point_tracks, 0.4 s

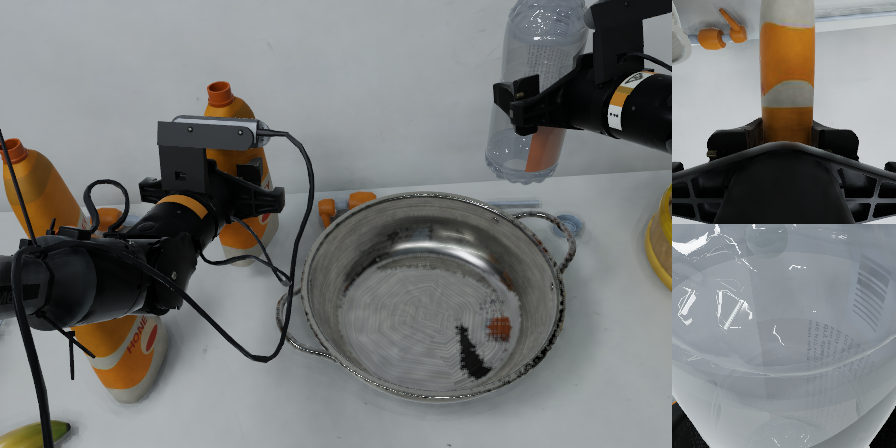R 209 -146 586, -31 -36 88, 93 -29 21, 73. L -110 -62 617, 18 -46 87, -98 -8 16, 40. Camera 548, -7 -70 -71
0: (623.4, 103.7, 0.480)
1: (497.4, 95.3, 0.576)
2: (573.8, 74.4, 0.596)
10: (191.4, 215.9, 0.512)
11: (209.8, 165.4, 0.622)
12: (262.1, 169.1, 0.612)

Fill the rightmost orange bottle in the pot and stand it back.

0: (623.4, 103.6, 0.480)
1: (514.5, 90.6, 0.581)
2: (557.4, 78.9, 0.592)
10: (243.0, 171.0, 0.448)
11: (294.7, 120.5, 0.547)
12: (313.5, 123.8, 0.541)
